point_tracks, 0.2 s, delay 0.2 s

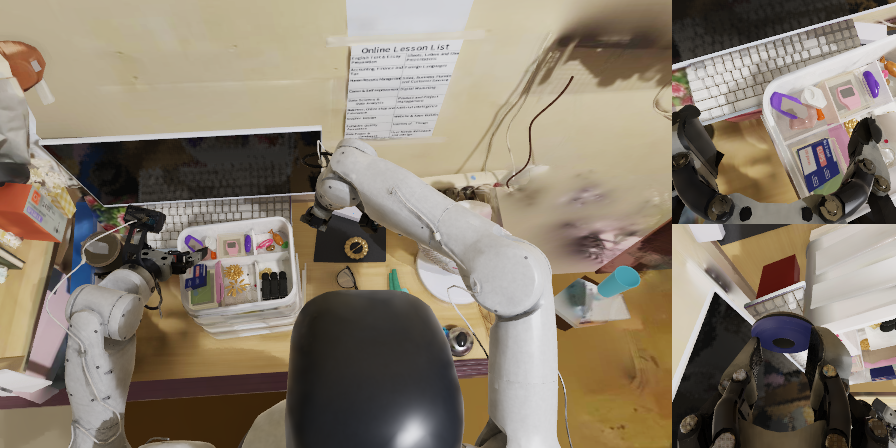R -43 -20 1064, -25 28 93, -34 87 -35, 42. L -334 40 1019, 20 -43 88, 97 20 -12, 120. Camera 1249, 0 -42 -91
0: (329.3, 196.7, 0.953)
1: (321.2, 202.7, 1.075)
2: (311.3, 227.0, 1.053)
10: (146.3, 272.8, 0.914)
11: (208.6, 249.9, 1.010)
12: (146.7, 236.3, 1.028)

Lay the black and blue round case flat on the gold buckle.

0: (357.2, 190.7, 0.959)
1: (346.5, 203.6, 1.076)
2: (341.3, 210.6, 1.069)
